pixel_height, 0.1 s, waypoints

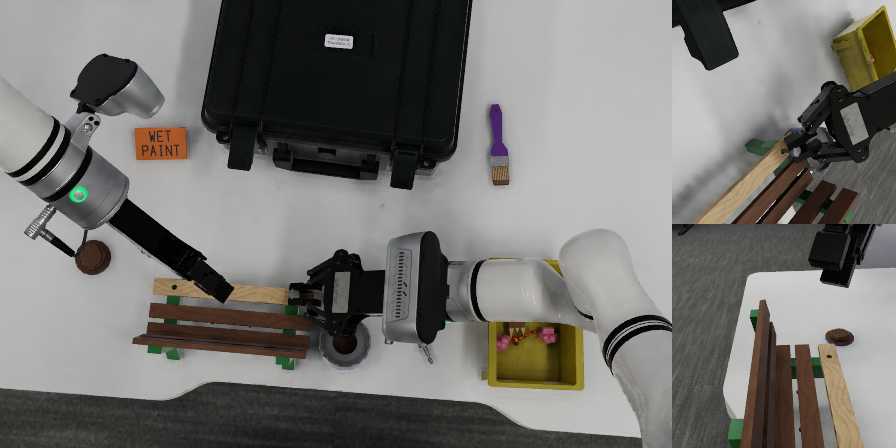R -36 907 139, -82 57 7, 8 -1 100, 11. L -118 797 133, 57 72 -39, 60 -69 -40, 22. Camera 975, 0 97 23, 100 0 0

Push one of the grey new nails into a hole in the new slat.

R302295065501500499489 L211283177500501500499
